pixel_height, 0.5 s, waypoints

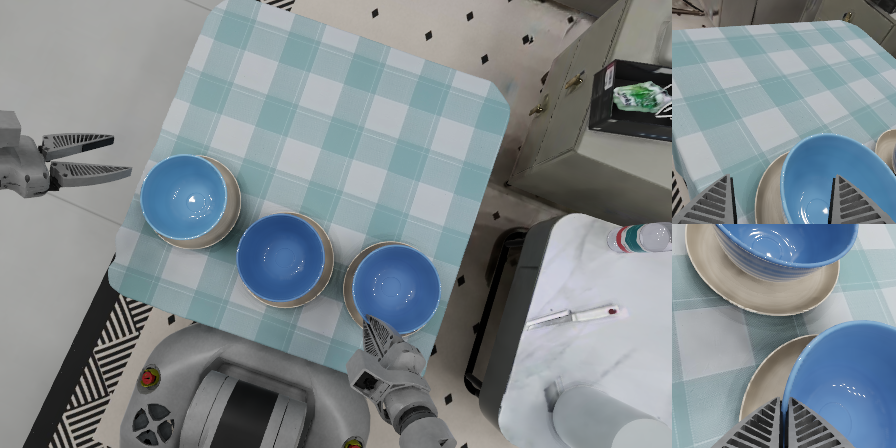R 77 884 -112, -19 86 48, 55 -31 78, 2. L -387 801 191, 70 67 25, 56 -30 -77, 71. Camera 976, 1 100 9, 100 -1 0

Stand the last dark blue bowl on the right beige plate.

R369324082500500500498 L114156175500500500501
